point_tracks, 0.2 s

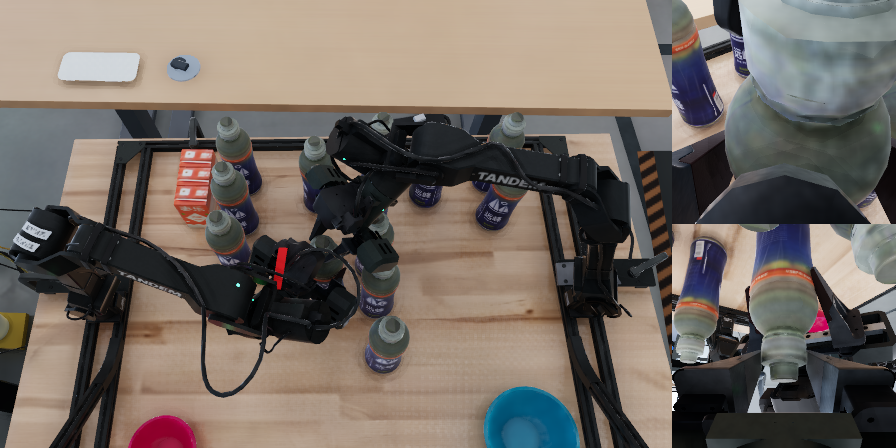R -20 35 819, -61 63 48, 51 78 -38, 39. L -19 64 884, 51 -39 77, 81 53 -27, 64. Camera 1018, -1 -42 -91
0: (372.8, 195.5, 0.760)
1: (313.8, 231.7, 0.830)
2: (332.6, 261.7, 0.808)
10: (282.6, 298.1, 0.792)
11: (345.2, 276.1, 0.873)
12: (305.0, 248.7, 0.895)

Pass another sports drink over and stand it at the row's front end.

0: (372.8, 195.5, 0.761)
1: (311.8, 228.0, 0.833)
2: (335.5, 265.8, 0.805)
10: (282.6, 297.8, 0.791)
11: (335.2, 269.2, 0.877)
12: (314.4, 255.0, 0.889)
